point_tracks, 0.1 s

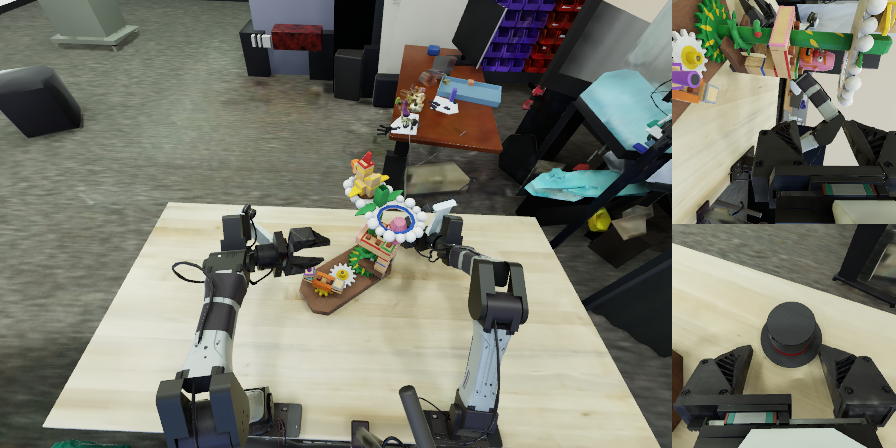R 288 31 1072, -34 -24 91, 92 -26 28, 86. L -40 64 695, 91 -8 42, 26 -66 -70, 57. Camera 865, 2 -63 -78
0: (431.8, 241.6, 0.963)
1: (399.4, 236.1, 1.057)
2: (423.0, 228.5, 1.087)
10: (271.5, 256.0, 0.645)
11: (323.6, 240.1, 0.668)
12: (316.7, 258.8, 0.722)

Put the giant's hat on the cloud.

0: (431.7, 237.7, 0.965)
1: (399.2, 231.7, 1.058)
2: (422.9, 223.9, 1.087)
10: (271.6, 255.9, 0.646)
11: (323.7, 240.1, 0.668)
12: (316.6, 258.9, 0.723)
